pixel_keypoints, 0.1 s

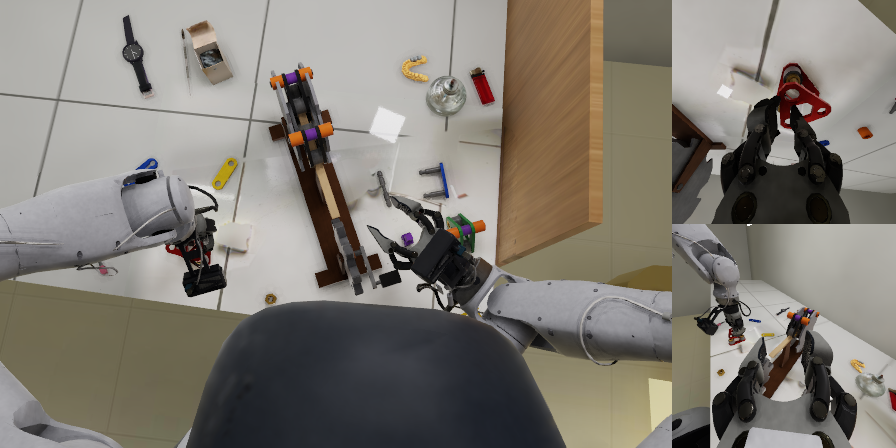R 71 -15 787, -79 -61 8, 61 -79 4, 51. L -264 28 993, 1 22 98, -96 28 -6, 13. Camera 1030, 0 -21 -98

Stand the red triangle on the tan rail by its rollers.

R611558500534511500560460500 L346509497359529498370527497
